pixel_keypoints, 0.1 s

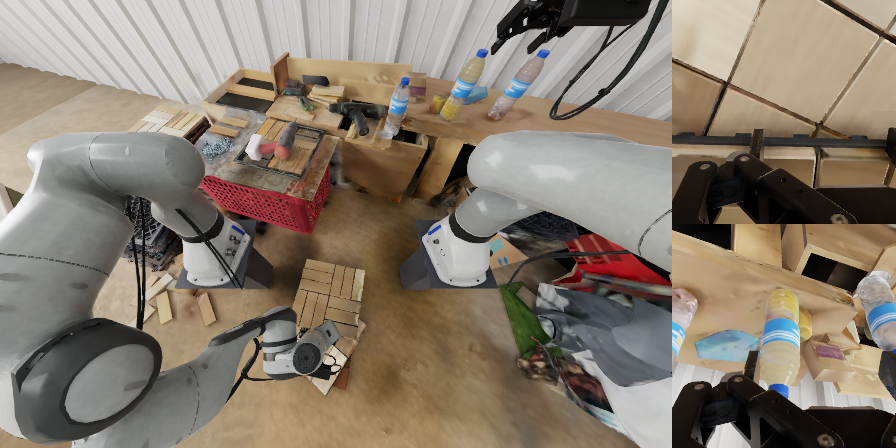R 438 -435 474, -1 2 100, -100 1 -1, 88. L -67 462 802, 2 35 94, -98 -16 8, 88. Camera 987, 0 -48 -88

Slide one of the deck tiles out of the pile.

L482654524473643521498651520
